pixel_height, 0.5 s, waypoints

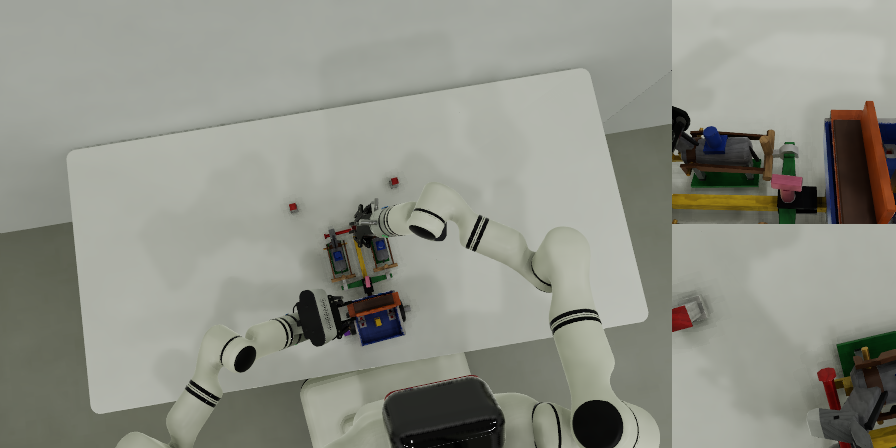R 29 1301 204, -36 93 7, -2 7 -100, 11. L 12 1290 27, 61 76 22, 25 9 -96, 28. Camera 1385, -1 99 16, 100 1 0

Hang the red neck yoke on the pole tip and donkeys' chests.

R355231081498500499489 L347311095498500500472
